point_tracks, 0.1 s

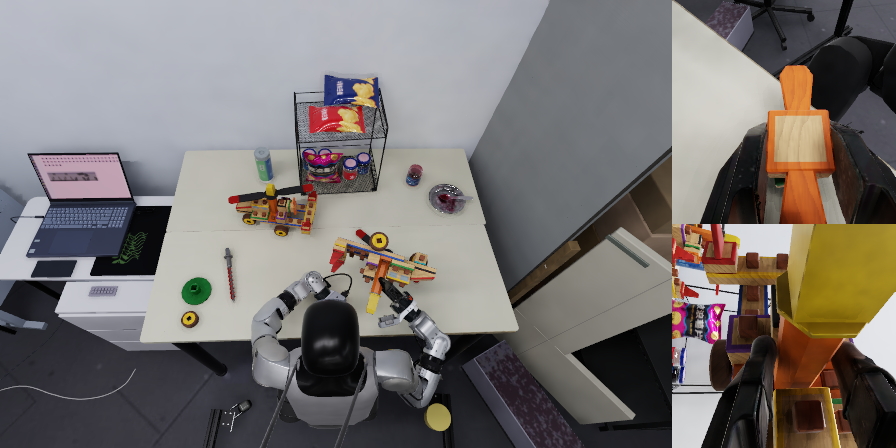R 129 163 1016, -69 -71 13, 2 -19 -98, 29. L 29 311 1148, 61 79 12, -70 60 -40, 31. Camera 1169, 2 -53 -85
0: (412.6, 314.0, 1.000)
1: (380.7, 282.5, 1.040)
2: (383.2, 281.9, 0.991)
10: (322.0, 293.1, 1.133)
11: (339.5, 327.7, 1.138)
12: (350.5, 316.4, 1.158)

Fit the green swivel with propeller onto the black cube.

0: (412.6, 314.0, 1.000)
1: (381.5, 282.2, 1.025)
2: (382.5, 282.0, 1.006)
10: (318.1, 290.5, 1.118)
11: (343.6, 319.7, 1.121)
12: (347.6, 314.7, 1.129)
